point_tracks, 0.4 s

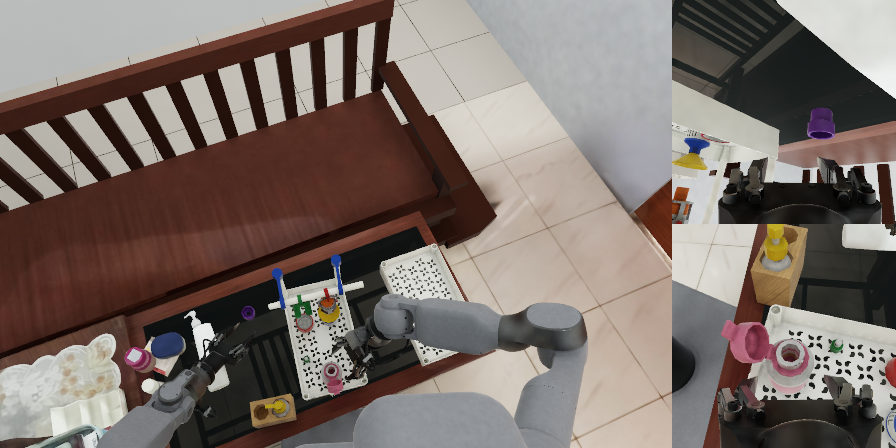R 9 393 1326, -43 61 67, -49 -78 39, 74. L -260 303 1383, 46 -46 76, -88 -36 31, 55. Camera 1461, -1 -44 -90
0: (359.3, 348.0, 1.246)
1: (347.7, 382.4, 1.308)
2: (331.0, 351.7, 1.345)
10: (218.6, 357.4, 1.291)
11: (234.8, 323.9, 1.395)
12: (256.3, 335.1, 1.371)

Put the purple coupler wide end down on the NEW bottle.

0: (359.4, 348.1, 1.246)
1: (347.8, 382.5, 1.308)
2: (331.0, 351.7, 1.345)
10: (217.6, 354.9, 1.314)
11: (230.0, 321.3, 1.418)
12: (252.6, 331.6, 1.400)
